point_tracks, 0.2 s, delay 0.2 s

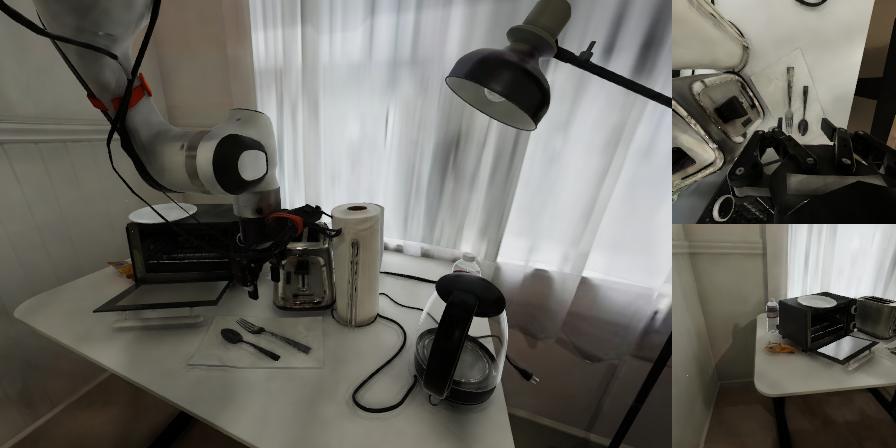R -152 136 564, -1 94 33, -42 30 -86, 70. Camera 470, 2 -94 -34
0: (260.4, 235.4, 0.524)
1: (277.8, 277.5, 0.602)
2: (250.7, 298.8, 0.525)

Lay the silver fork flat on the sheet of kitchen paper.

0: (259.2, 235.9, 0.519)
1: (276.1, 278.0, 0.599)
2: (248.6, 299.8, 0.521)
